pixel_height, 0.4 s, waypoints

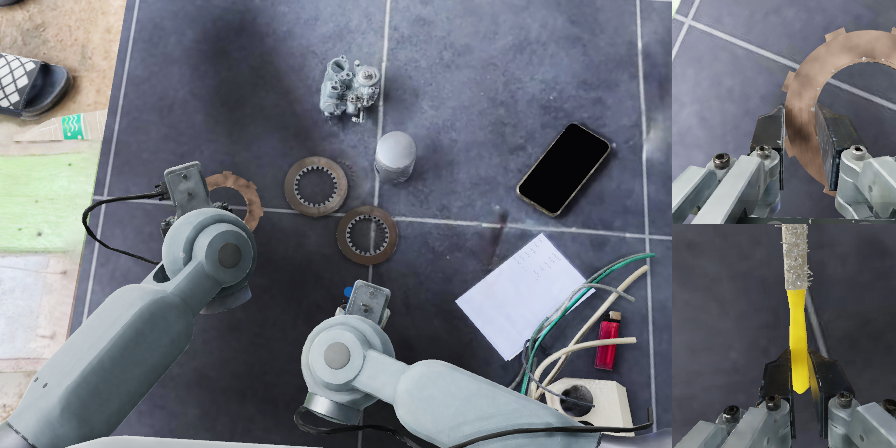R 22 1132 145, 3 99 10, 94 0 -33, 11. L -196 1088 349, -22 88 42, 94 7 34, 18. Camera 1187, 0 96 30, 100 0 0

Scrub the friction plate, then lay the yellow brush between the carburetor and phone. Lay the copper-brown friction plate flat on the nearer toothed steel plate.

R352341056507465498489 L218215122506520505482
